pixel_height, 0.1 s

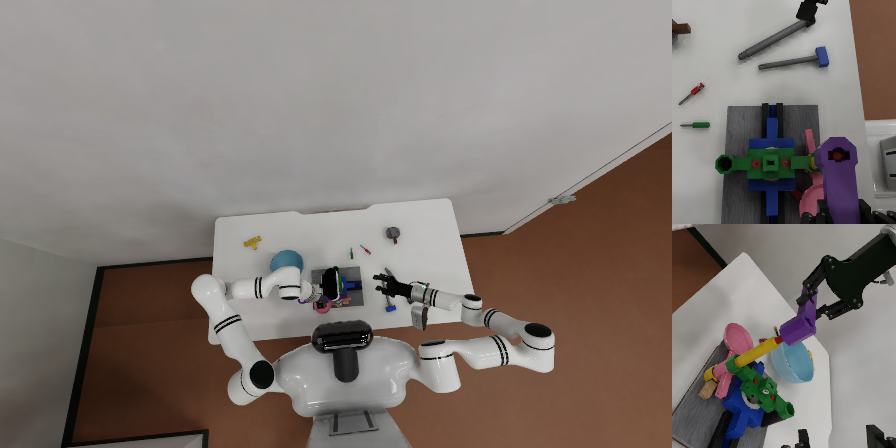R 149 1132 196, -82 47 32, -24 -79 56, 52. L -53 1148 146, 25 97 2, 7 1 -100, 26. Camera 1396, -1 93 36, 100 1 0

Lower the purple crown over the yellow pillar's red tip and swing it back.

R379283264500500500501 L325298241500500500474
